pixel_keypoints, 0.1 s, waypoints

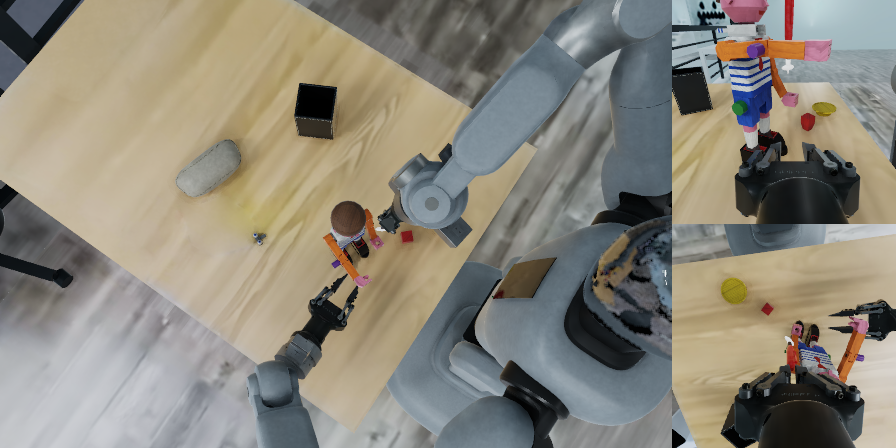R 98 -15 1110, -15 10 98, -69 71 -18, 8. L 36 124 1276, 53 -66 53, 83 55 -14, 30. Camera 1356, -1 -22 -97

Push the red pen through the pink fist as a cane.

R565487500551493499544504500 L487644501527595500506573501
